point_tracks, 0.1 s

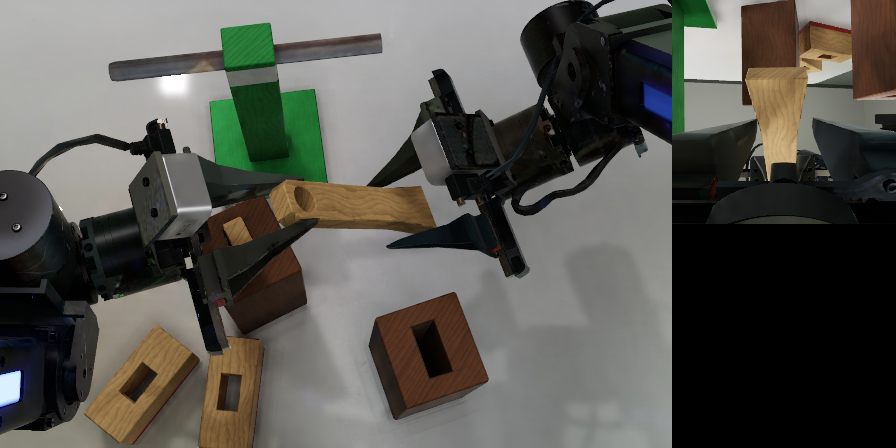R 44 -9 669, -86 39 32, 31 91 -29, 48. L -29 -13 586, 95 -27 15, -30 -91 27, 30. Camera 802, 0 -29 -96
0: (531.3, 149.1, 0.630)
1: (377.3, 174.9, 0.679)
2: (405.0, 251.5, 0.659)
10: (125.3, 252.4, 0.568)
11: (284.3, 173.1, 0.593)
12: (305.0, 238.1, 0.579)

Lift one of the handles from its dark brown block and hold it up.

0: (529.4, 145.4, 0.628)
1: (383.5, 194.7, 0.670)
2: (393.2, 221.9, 0.664)
10: (125.2, 252.2, 0.568)
11: (290.5, 192.2, 0.588)
12: (298.7, 218.0, 0.583)
